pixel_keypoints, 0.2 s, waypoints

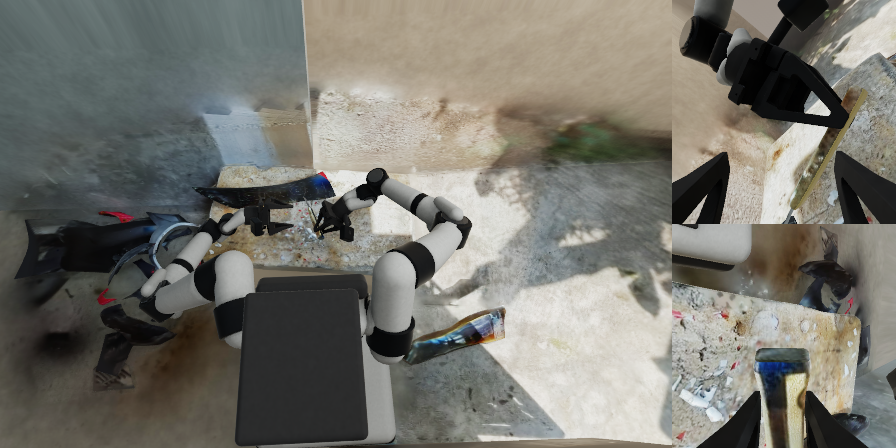R -53 19 1172, -67 61 43, -68 -28 -67, 24. L -143 -24 1129, 100 1 8, -4 92 38, 60. Camera 1201, 1 -46 -89

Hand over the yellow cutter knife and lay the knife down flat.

R510475498484509485481506498 L417491505456509501455468499
